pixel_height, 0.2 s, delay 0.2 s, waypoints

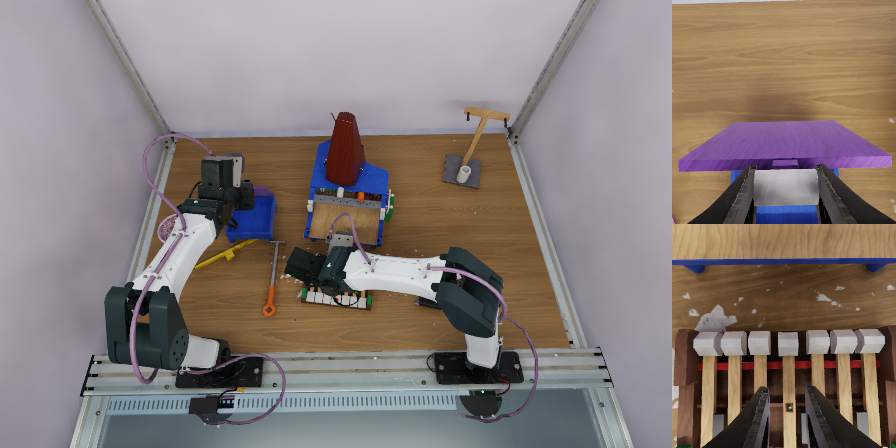R 0 884 376, 6 85 52, 99 1 -13, 18. L -246 784 549, 1 69 72, 100 0 -1, 30. Camera 968, -1 87 50, 100 1 0

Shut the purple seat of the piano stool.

R338268084500501500499 L240197171502500501495
